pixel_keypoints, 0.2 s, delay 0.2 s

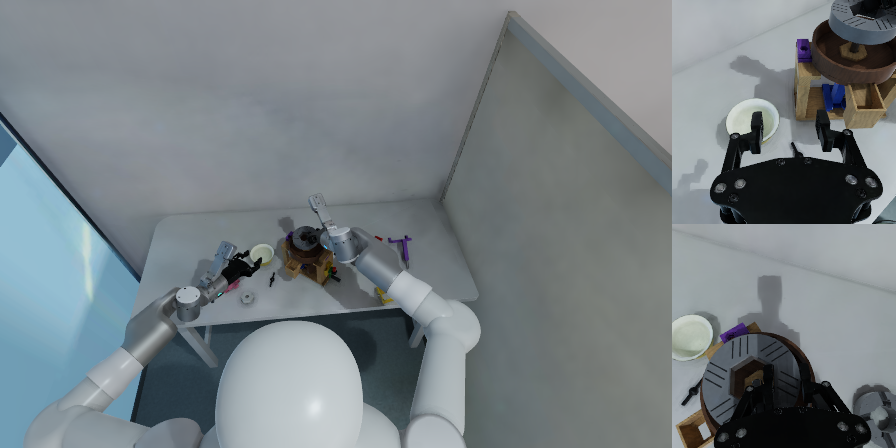R -72 30 1182, -37 -12 92, 88 -36 31, 24. L -272 111 1132, 47 -42 78, 86 41 -31, 45. Camera 1142, 1 -63 -78

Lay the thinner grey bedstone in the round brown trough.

R491525509477519512482515505 L390581500423557501410545499
